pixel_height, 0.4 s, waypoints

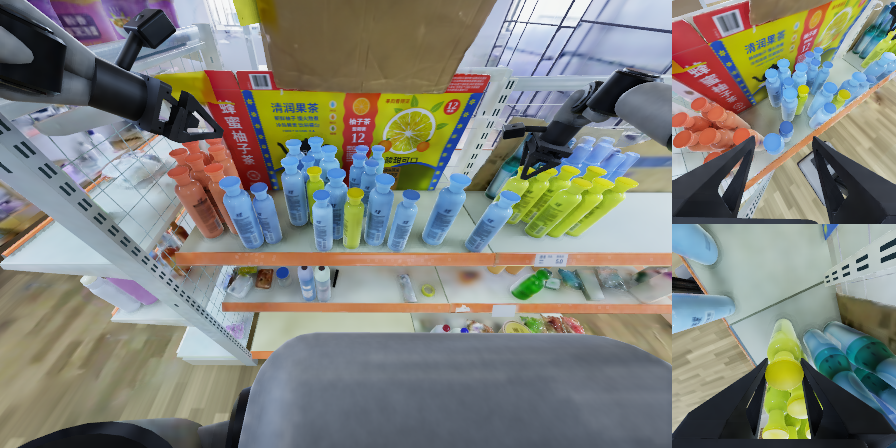R 514 323 508, -8 100 4, 40 0 92, 38. L -226 150 375, 44 64 63, 82 0 -58, 69. Base. Camera 494, 0 72 69, 100 0 0

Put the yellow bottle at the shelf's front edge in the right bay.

R523172171500499501519 L203126344500500500501 B500500500
